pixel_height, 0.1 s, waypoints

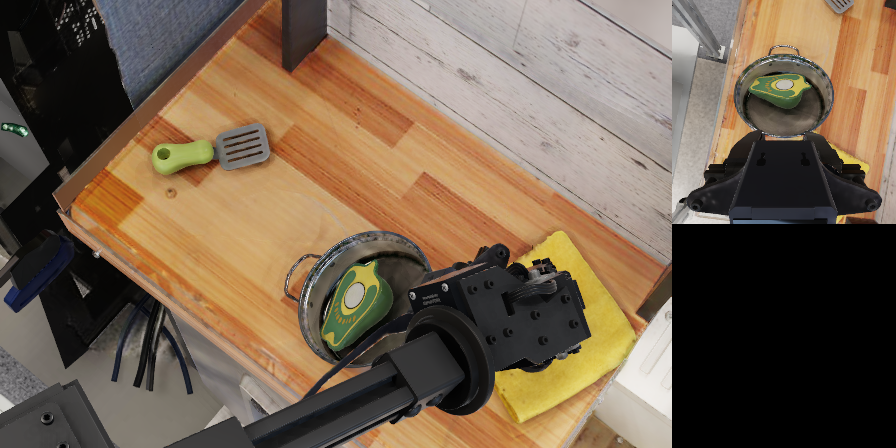R 66 662 201, -24 94 25, 45 -12 89, 36. Camera 768, 0 93 38, 100 0 0

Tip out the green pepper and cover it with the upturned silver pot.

R438248130492487466464
